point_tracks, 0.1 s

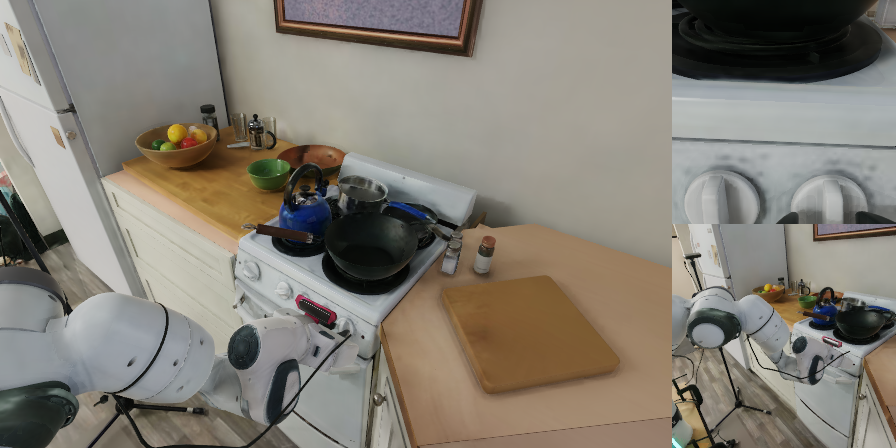R 7 254 899, 48 16 86, 81 30 -50, 39. Camera 688, 0 -83 -56
0: (312.2, 334.5, 0.795)
1: (329.1, 324.2, 0.914)
2: (348.9, 335.0, 0.884)

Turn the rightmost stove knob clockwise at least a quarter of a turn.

0: (312.7, 335.4, 0.794)
1: (330.5, 325.7, 0.911)
2: (348.9, 335.7, 0.883)
